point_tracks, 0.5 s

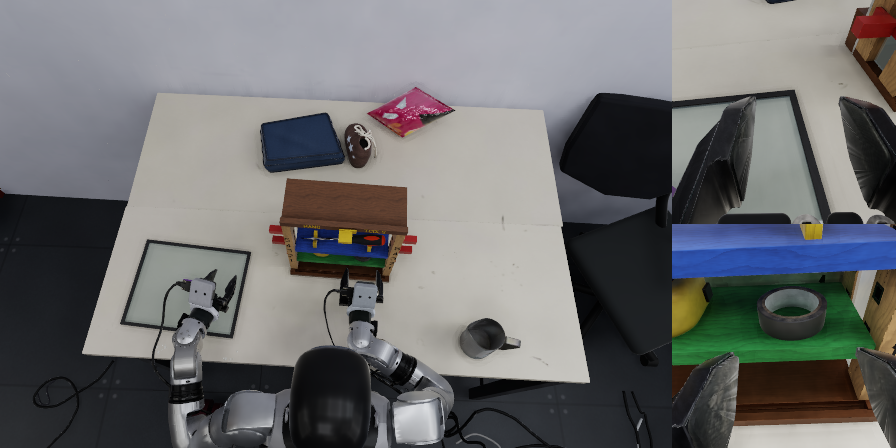R 62 117 1052, 7 -81 58, 100 8 -2, 66. L -261 123 1040, 27 -71 65, 96 24 -14, 46. Camera 1096, 2 -42 -91
0: (360.0, 321.6, 0.983)
1: (344.0, 272.2, 1.053)
2: (380.5, 275.2, 1.051)
10: (199.9, 320.6, 0.961)
11: (237.1, 280.3, 1.035)
12: (211.0, 273.2, 1.044)

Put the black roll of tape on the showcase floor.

0: (359.9, 321.7, 0.983)
1: (343.8, 272.3, 1.053)
2: (380.4, 275.2, 1.051)
10: (209.3, 318.1, 0.964)
11: (246.5, 276.2, 1.027)
12: (220.3, 267.9, 1.036)
